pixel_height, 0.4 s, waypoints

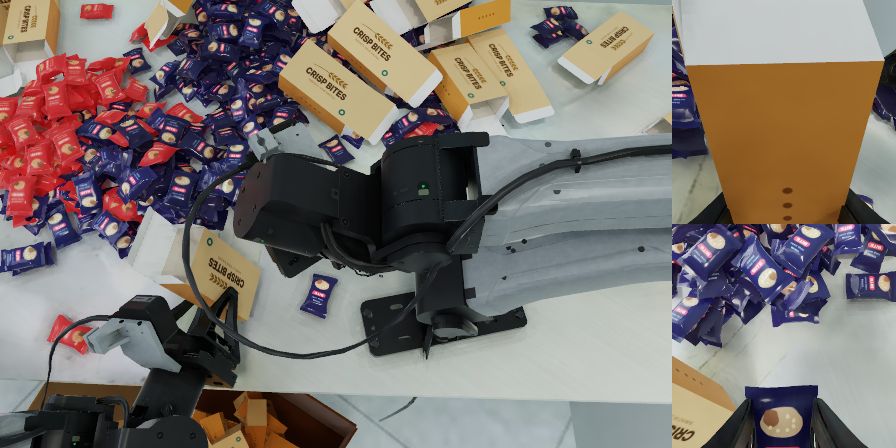R -56 479 239, -46 75 47, 79 12 60, 29. L -138 534 161, 26 17 95, 88 -44 -16, 39. Camera 610, 0 90 43, 100 0 0

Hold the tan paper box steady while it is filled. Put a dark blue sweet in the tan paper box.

R248197163517455516498 L210296079501497500498
